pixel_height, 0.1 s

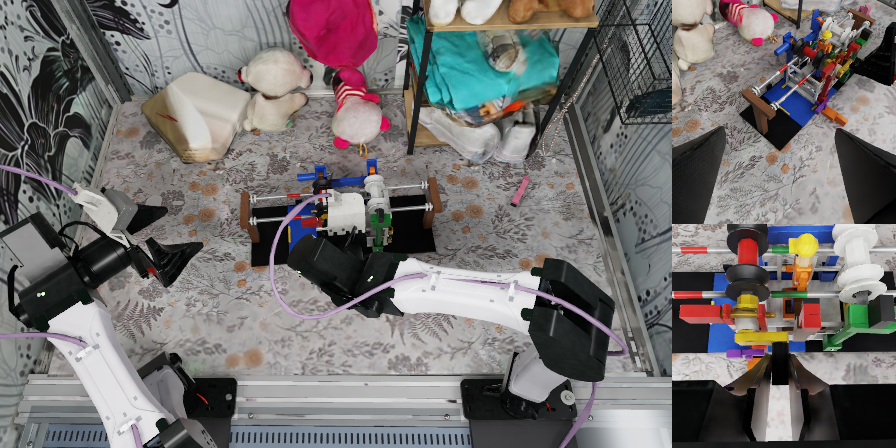R -14 802 415, -7 45 89, 100 -1 8, 14. L -273 669 370, 69 16 71, 72 -1 -70, 89. Camera 963, -3 87 49, 100 3 0

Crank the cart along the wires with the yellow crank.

R342235168503502502493 L177228294500500500501
